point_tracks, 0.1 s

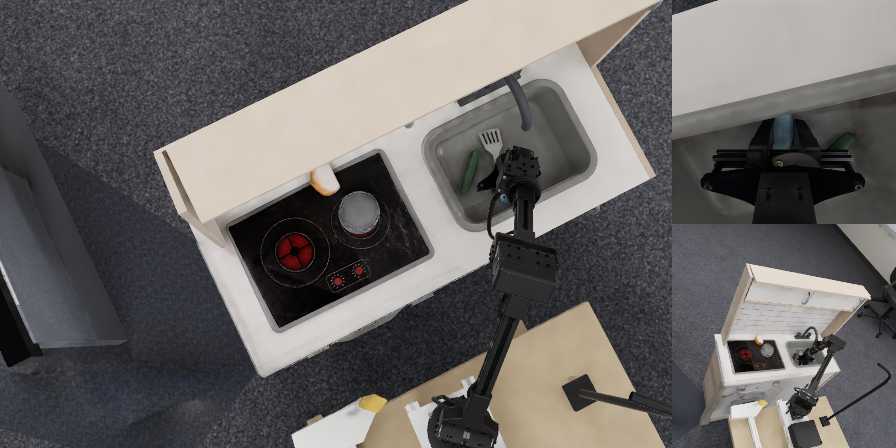R 275 -63 1504, -1 12 99, -98 22 -3, 25. Camera 1498, 1 -12 -99
0: (517.8, 172.6, 1.385)
1: (516.0, 182.6, 1.505)
2: (489.7, 188.5, 1.503)

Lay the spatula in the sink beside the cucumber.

0: (517.9, 172.6, 1.383)
1: (519.4, 181.6, 1.503)
2: (486.5, 189.0, 1.501)
